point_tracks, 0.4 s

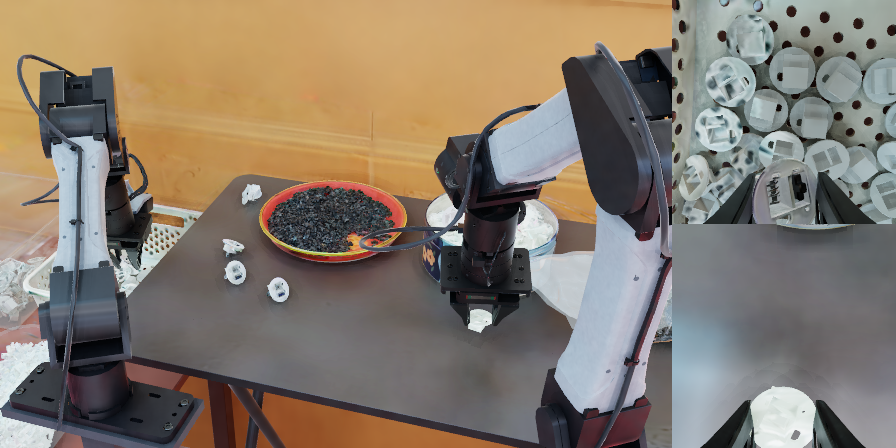R 177 111 988, 6 70 71, 99 3 -11, 32. L -367 66 1415, 2 74 67, 99 6 -9, 31. Camera 648, 0 -86 -51
0: (487.6, 248.3, 0.903)
1: (458.9, 313.5, 0.991)
2: (501.6, 315.3, 0.985)
10: (113.9, 210.0, 1.334)
11: (141.7, 262.3, 1.412)
12: (113.8, 260.4, 1.417)

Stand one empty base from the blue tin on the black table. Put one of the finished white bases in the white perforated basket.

0: (488.6, 249.0, 0.902)
1: (464.7, 313.9, 0.990)
2: (499.0, 315.2, 0.985)
10: (113.1, 218.4, 1.350)
11: (134.4, 267.6, 1.431)
12: (121.6, 267.1, 1.433)
